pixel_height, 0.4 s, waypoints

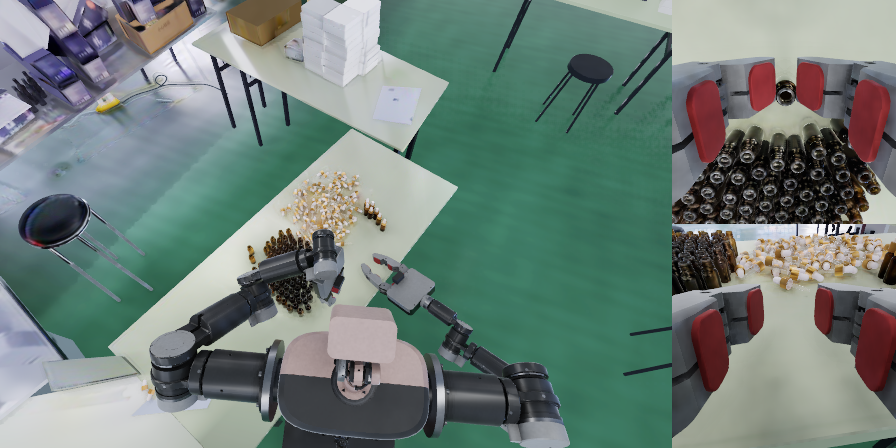R 148 1244 569, -66 31 68, 73 3 68, 49. L 7 1232 429, 7 100 -4, -46 0 -89, 16. Camera 1300, 1 86 51, 100 -1 0

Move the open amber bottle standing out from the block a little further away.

R353287059500481500499 L334297053500501500499
